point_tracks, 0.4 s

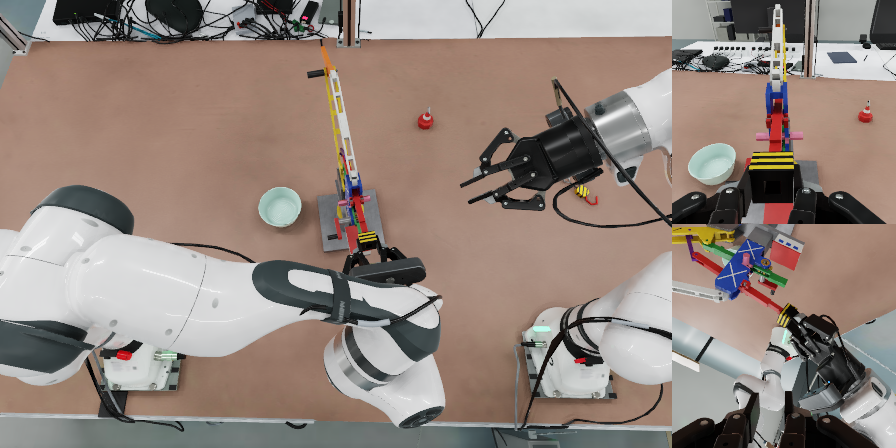R 216 -53 636, -79 37 49, 43 90 0, 26. L 65 40 815, -15 -66 74, 99 -16 6, 35. Camera 1060, -3 -38 -93
0: (551.9, 156.2, 0.576)
1: (466.2, 177.9, 0.636)
2: (478.5, 203.8, 0.635)
10: (382.0, 289.8, 0.727)
11: (381.4, 241.7, 0.817)
12: (354.9, 246.0, 0.814)

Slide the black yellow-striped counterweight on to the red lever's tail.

0: (551.9, 156.2, 0.576)
1: (466.1, 177.8, 0.635)
2: (478.5, 203.9, 0.635)
10: (380.0, 287.6, 0.739)
11: (371.2, 239.9, 0.825)
12: (361.6, 241.5, 0.823)
